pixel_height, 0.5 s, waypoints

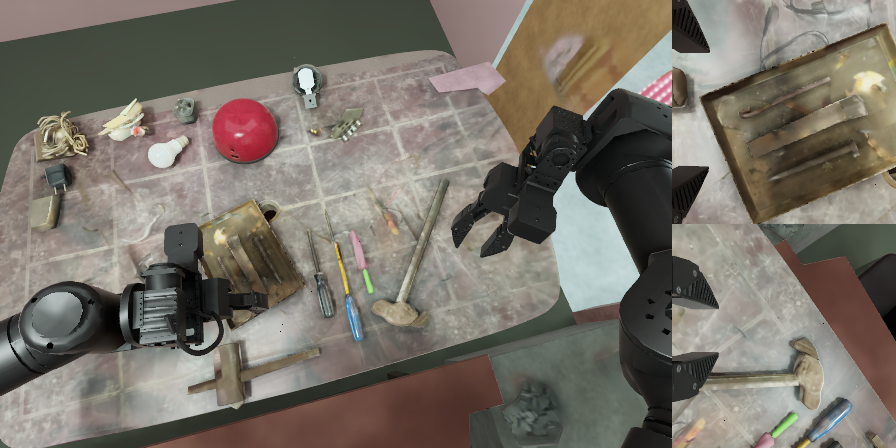R 254 655 197, -13 95 -30, -92 0 39, 42. L -199 695 77, 1 100 0, 99 -1 14, 100. Camera 774, 0 94 34, 100 0 0

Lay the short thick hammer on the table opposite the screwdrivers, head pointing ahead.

R472244119500500500501 L226348079500528501502
